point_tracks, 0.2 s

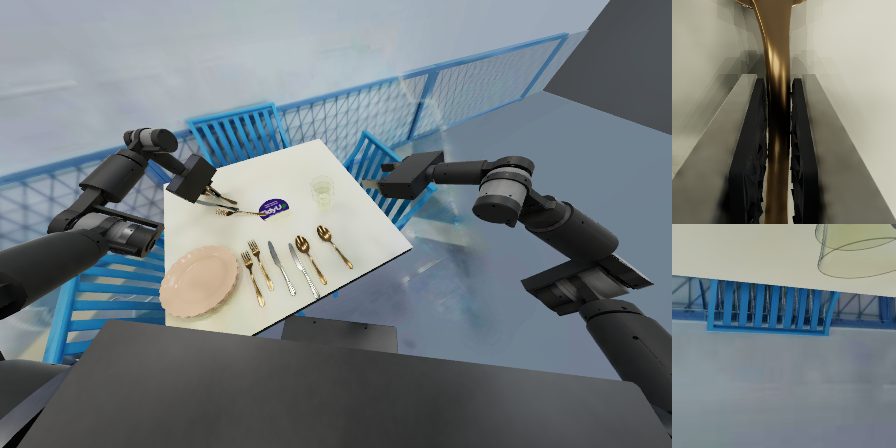R 119 -144 558, -62 -18 76, -68 60 -42, 86. L -509 -125 796, 11 34 94, 38 -88 28, 6. Base. Head 6 54. Camera 609, 0 -57 -82
0: (414.0, 174.4, 0.466)
1: (386.3, 167.0, 0.580)
2: (365.0, 184.7, 0.536)
10: (192.7, 178.6, 0.684)
11: (217.6, 191.9, 0.800)
12: (214.2, 197.1, 0.793)
base: (0.000, 0.000, 0.000)
head: (0.100, 0.950)

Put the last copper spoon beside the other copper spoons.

0: (414.0, 174.3, 0.466)
1: (386.3, 166.9, 0.580)
2: (365.0, 184.6, 0.536)
10: (188.4, 172.7, 0.665)
11: (214.2, 187.5, 0.780)
12: (211.5, 191.6, 0.775)
